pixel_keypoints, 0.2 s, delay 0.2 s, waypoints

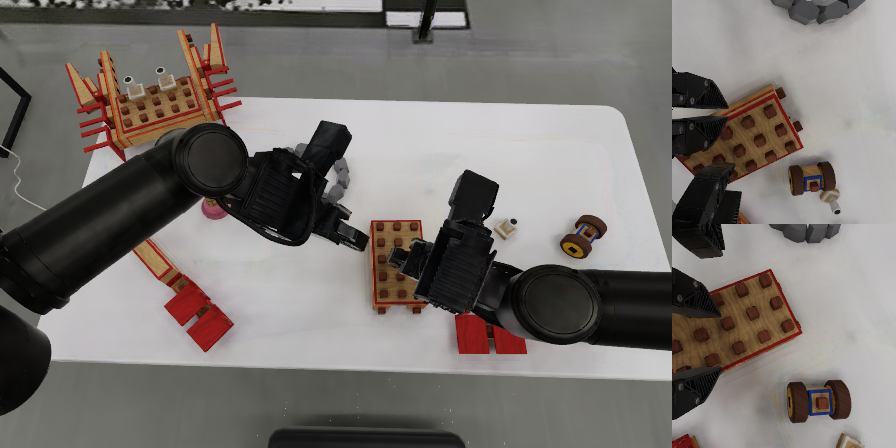R 132 75 674, -1 12 99, 91 40 -4, 50. L 38 33 683, 47 31 82, 79 26 -55, 7. Camera 740, 0 -39 -92

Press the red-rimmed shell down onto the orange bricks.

R600556498568554497592576497 L507481507537523514527519507
